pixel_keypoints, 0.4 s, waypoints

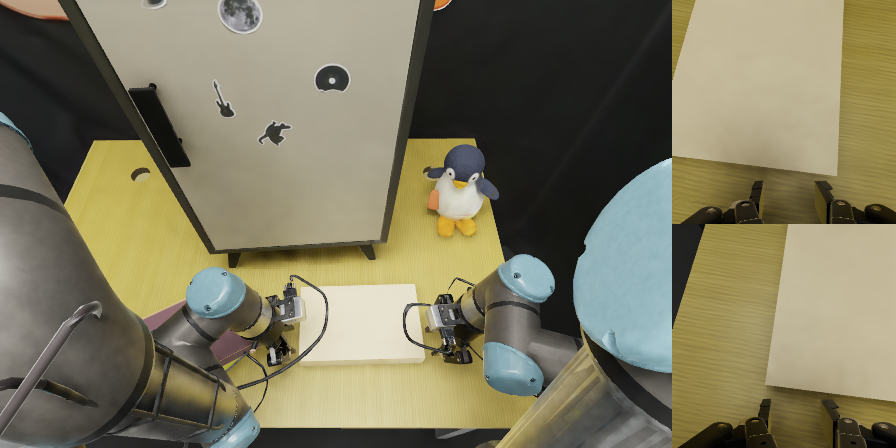R 209 247 834, -25 54 80, -14 -84 52, 44. L -100 246 839, 26 48 83, 14 84 -53, 46. Camera 902, -1 -53 -85

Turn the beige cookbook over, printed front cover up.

R623651528597686538594672510 L432654527455683538454670509
